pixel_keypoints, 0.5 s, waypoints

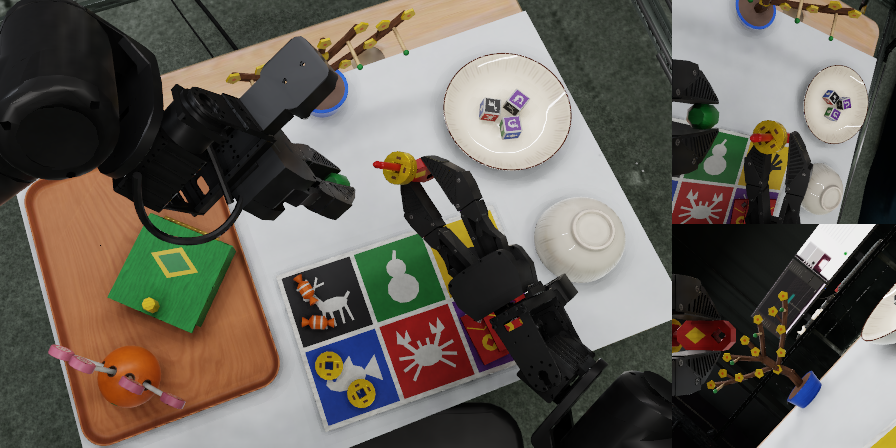R 99 -58 753, -51 -83 23, -66 55 52, 28. L -3 -42 713, 43 7 90, 55 77 -32, 24. Camera 877, 0 -26 -96

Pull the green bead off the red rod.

R645556500592418510580433490 L450434580487476584476458572
